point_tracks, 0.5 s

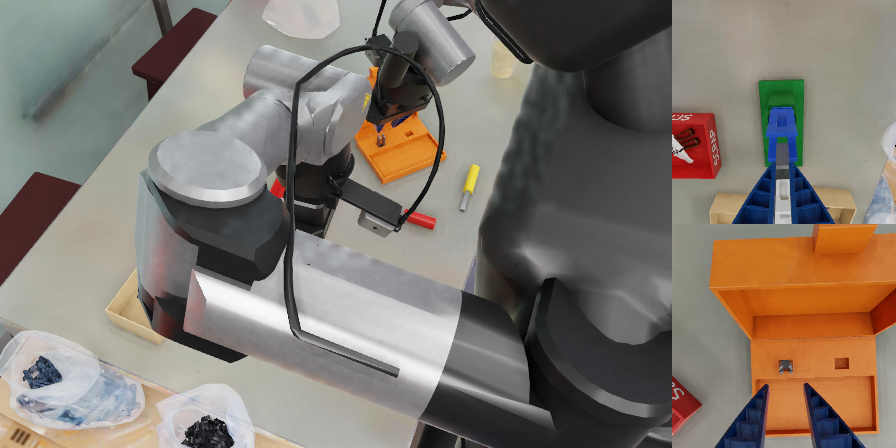R 91 -173 1164, -15 28 95, 90 -36 25, 27. L -35 24 902, 0 57 82, -28 79 -55, 9. Camera 937, 0 -57 -82
0: (404.3, 94.3, 1.051)
1: (375.6, 130.5, 1.159)
2: (398.6, 122.0, 1.170)
10: (307.4, 187.2, 0.804)
11: (307.5, 249.7, 0.894)
12: (313.8, 232.7, 0.910)

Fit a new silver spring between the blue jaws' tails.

0: (404.6, 95.0, 1.052)
1: (376.0, 131.2, 1.159)
2: (399.1, 122.7, 1.171)
10: (307.5, 194.9, 0.817)
11: (308.0, 252.9, 0.911)
12: (312.3, 241.3, 0.921)
